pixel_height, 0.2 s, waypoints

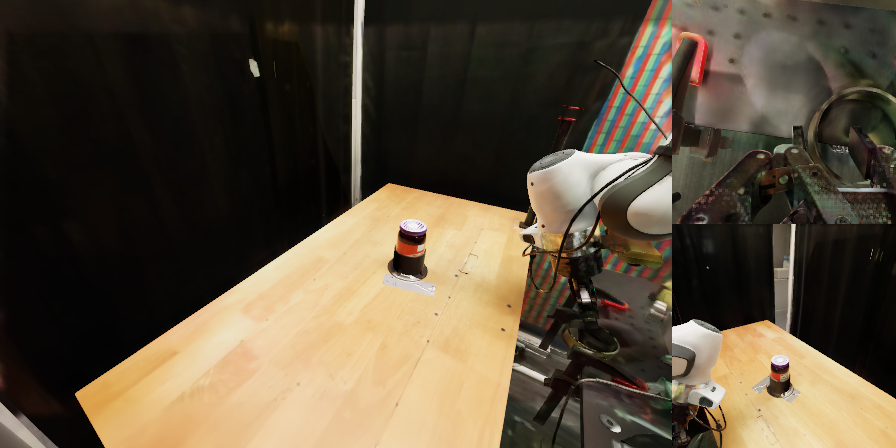R 517 445 398, 41 89 -22, -49 1 -87, 39. Camera 472, 0 49 87, 100 1 0

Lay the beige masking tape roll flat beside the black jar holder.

R588316025498500499501
